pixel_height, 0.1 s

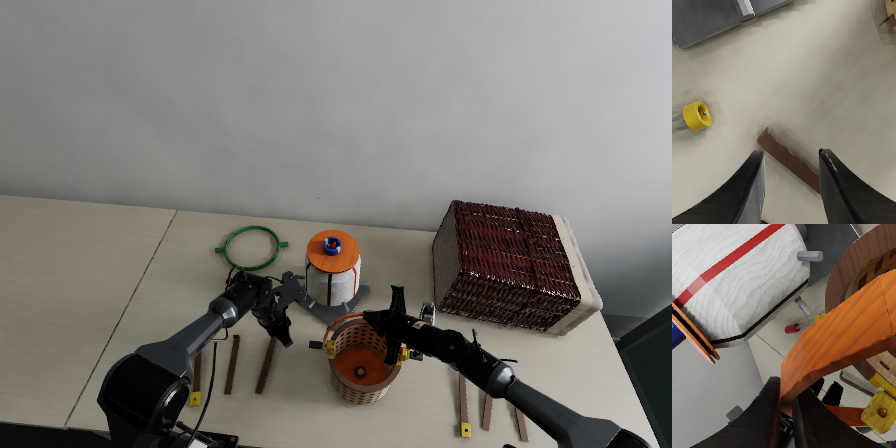R 101 740 375, -63 55 55, -7 66 -74, 5. L -109 824 392, 18 97 13, 55 1 -84, 30. Camera 962, 2 75 66, 100 -3 0

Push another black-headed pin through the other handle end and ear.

R372314239511500498495 L261323108488454505501
